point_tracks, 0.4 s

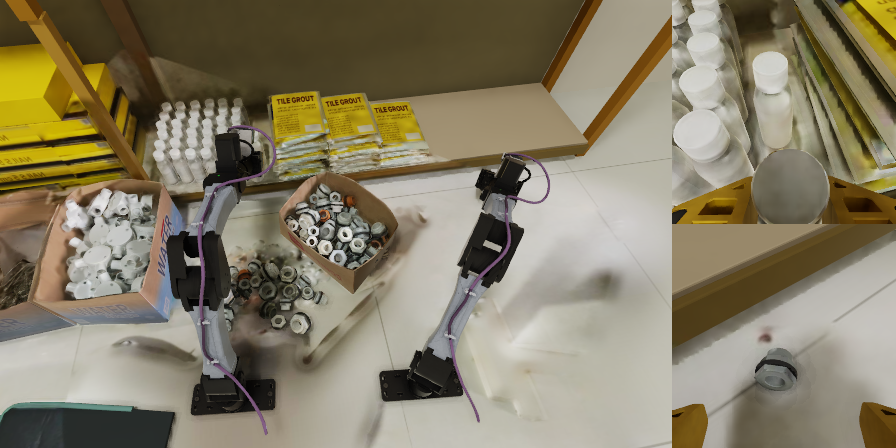R 524 -139 1150, 39 -32 86, 89 37 -26, 72. L -249 -199 1042, 6 -46 89, 100 5 -4, 26. Camera 968, 0 -56 -83
0: (499.1, 189.7, 1.046)
1: (484.5, 176.0, 1.162)
2: (513.5, 185.6, 1.138)
10: (238.4, 169.2, 0.936)
11: (258.6, 156.2, 1.041)
12: (243.0, 155.5, 1.043)

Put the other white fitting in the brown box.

0: (496.7, 193.5, 1.069)
1: (481.9, 179.5, 1.185)
2: (510.6, 189.0, 1.161)
10: (238.4, 169.2, 0.936)
11: (254.2, 156.1, 1.042)
12: (247.4, 155.7, 1.043)
